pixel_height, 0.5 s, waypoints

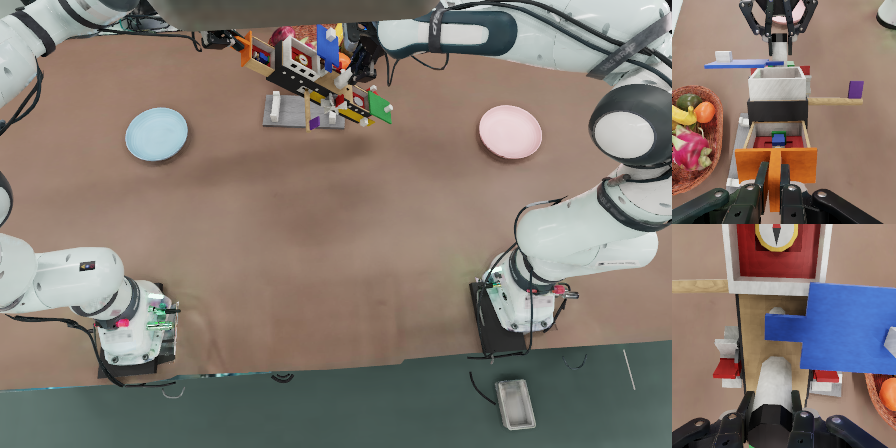R 38 813 698, -39 92 2, -10 -6 99, 31. L -224 690 680, 54 84 6, 5 4 -100, 9. Camera 1121, 0 94 34, 100 1 0

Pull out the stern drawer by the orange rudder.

R353074309500500500469 L230040444500500498491
